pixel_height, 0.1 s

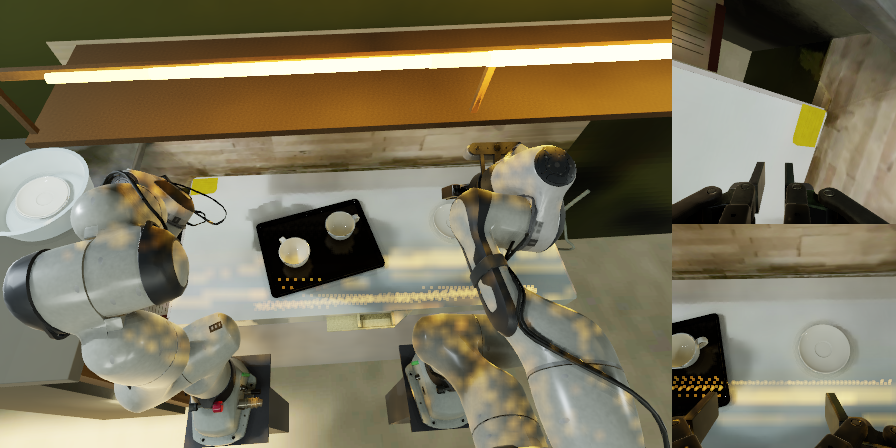R 325 748 544, -4 88 48, 100 2 6, 88. L -505 929 664, -10 85 52, -34 -53 78, 19. Camera 1152, 0 85 52, 100 0 0

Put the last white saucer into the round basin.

L208211180494518505501
